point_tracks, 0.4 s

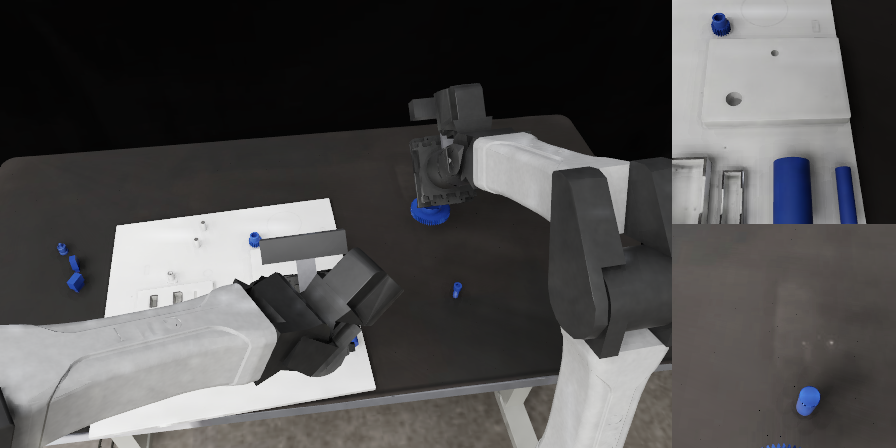R 153 -35 862, -11 1 99, 99 -12 11, 30. L -27 145 688, -8 -5 100, 99 -13 7, 23. Camera 707, -1 -68 -73
0: (456.6, 198.4, 0.743)
1: (416.5, 204.2, 0.860)
2: (447.0, 200.5, 0.865)
10: (319.5, 368.0, 0.568)
11: (331.9, 335.4, 0.689)
12: (298.2, 340.2, 0.686)

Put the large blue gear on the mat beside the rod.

0: (465.4, 220.8, 0.773)
1: (435.7, 218.0, 0.891)
2: (447.5, 216.9, 0.893)
10: (361.2, 376.6, 0.573)
11: (364.9, 344.1, 0.694)
12: (331.0, 349.0, 0.690)
